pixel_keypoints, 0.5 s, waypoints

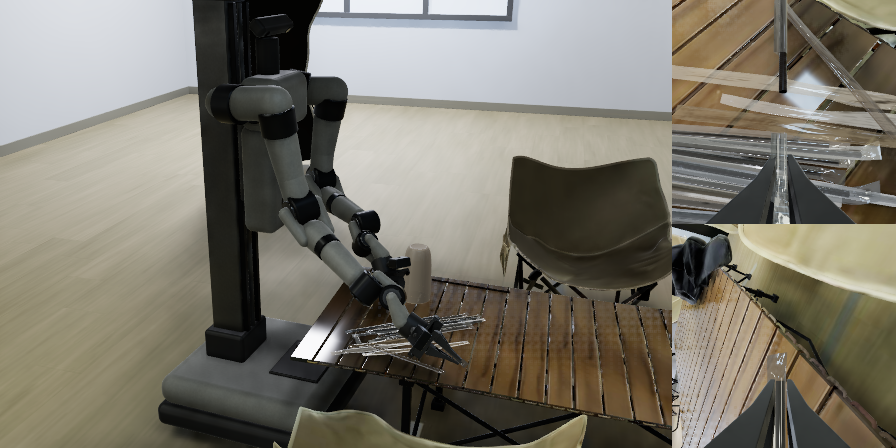R 260 293 1550, 80 57 -18, -57 82 4, 7. L 157 212 1781, 30 88 -36, -91 15 -39, 7. Base. Camera 875, 0 -94 -34

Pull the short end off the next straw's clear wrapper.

R574653501621696502615707501 L523575494529642495536641492 B500500500
